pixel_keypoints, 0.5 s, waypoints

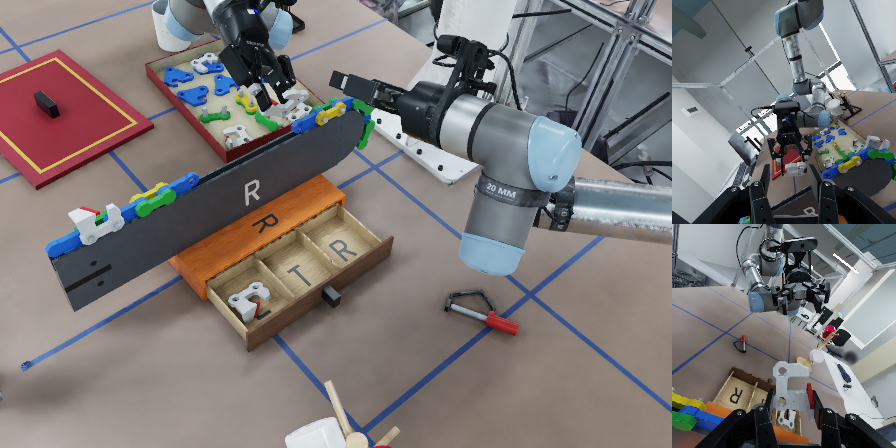R -90 -184 996, 41 89 -21, -59 8 -80, 52. L 18 -194 896, -75 -39 54, 58 2 81, 56. Camera 904, 7 -66 -75

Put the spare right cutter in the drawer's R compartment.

R430210460475294424462287454 L584329499529298499498282499
